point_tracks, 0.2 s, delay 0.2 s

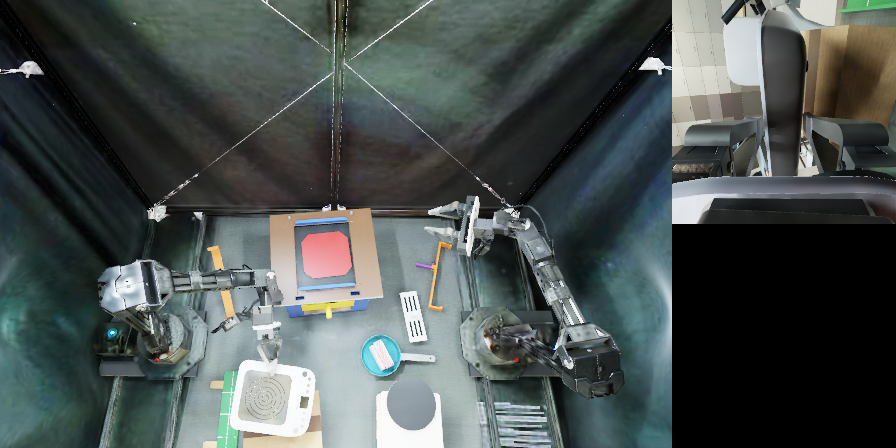R 242 -7 1049, -87 -7 49, 31 -84 43, 40. L -152 349 990, 6 99 -14, -6 14 99, 32. Camera 1238, 2 -45 -90
0: (480.0, 224.5, 0.991)
1: (428.5, 231.1, 1.036)
2: (433.5, 211.3, 1.062)
10: (270.8, 318.2, 1.007)
11: (273.6, 366.9, 1.015)
12: (271.6, 371.4, 0.964)

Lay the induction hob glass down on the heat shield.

0: (480.0, 224.6, 0.991)
1: (428.5, 231.2, 1.036)
2: (433.5, 211.3, 1.062)
10: (279.7, 304.8, 0.939)
11: (275.5, 351.9, 0.967)
12: (273.7, 355.9, 0.947)
